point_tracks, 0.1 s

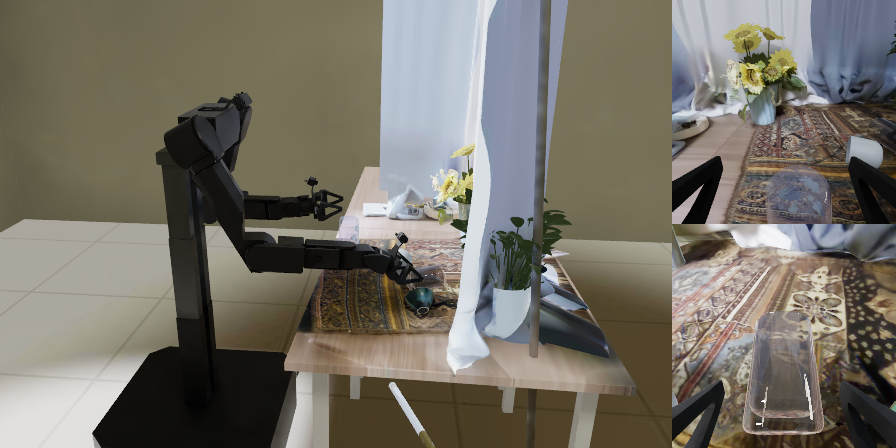R 241 148 1830, 89 31 34, 23 34 -91, 90. L 12 -71 2091, 99 -6 -8, -5 39 -92, 99. Camera 825, 0 -94 -34
0: (380.6, 260.7, 1.790)
1: (408.1, 264.9, 1.880)
2: (420.6, 279.5, 1.780)
10: (305.8, 206.1, 2.101)
11: (338.7, 210.0, 2.036)
12: (340.3, 198.0, 2.146)

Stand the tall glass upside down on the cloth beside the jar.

0: (386.2, 267.3, 1.800)
1: (413.2, 272.9, 1.887)
2: (424.7, 286.6, 1.795)
10: (305.8, 206.1, 2.101)
11: (338.7, 210.1, 2.036)
12: (340.3, 198.0, 2.146)
